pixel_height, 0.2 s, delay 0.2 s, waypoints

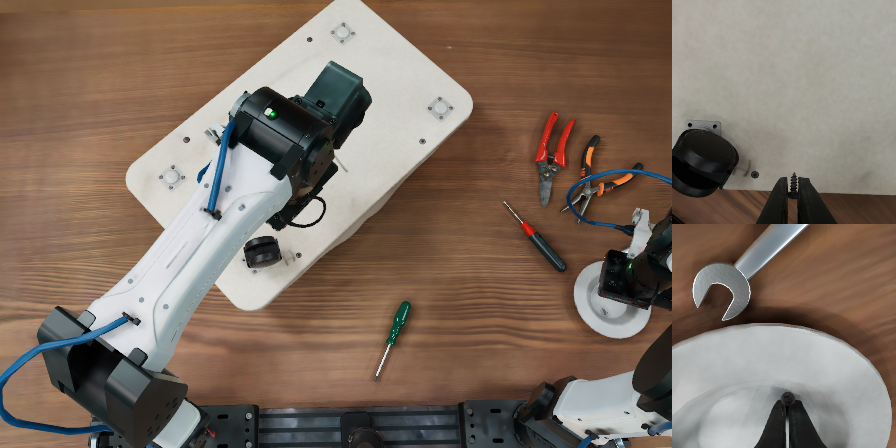R 442 892 168, 13 99 -4, 94 -13 -32, 2. L -71 680 258, -15 97 19, 67 -4 74, 5. Camera 909, -1 95 30, 100 1 0

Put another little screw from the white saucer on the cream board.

R622292018500500500498 L227230230499437460495
